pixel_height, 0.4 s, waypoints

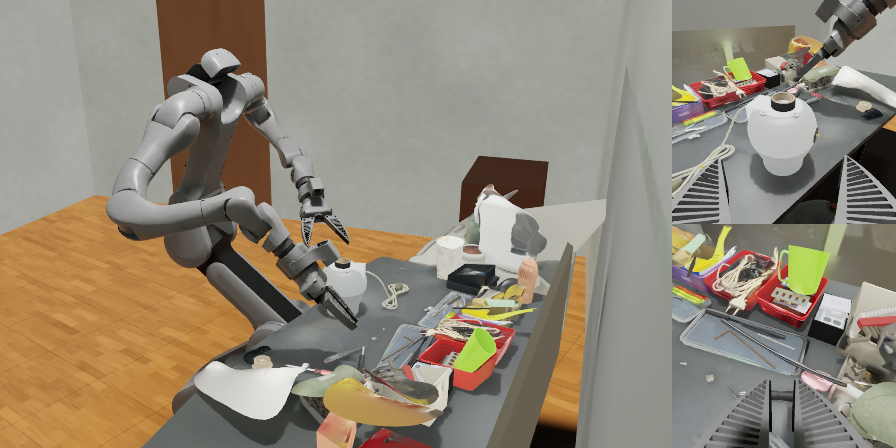R 39 780 1429, 65 75 -10, -7 -7 -99, 23. L -26 740 1854, 27 47 -84, -95 0 -31, 119. Camera 884, 0 34 94, 100 0 0

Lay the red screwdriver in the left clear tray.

R323349057509530504501 L328243144500500500501
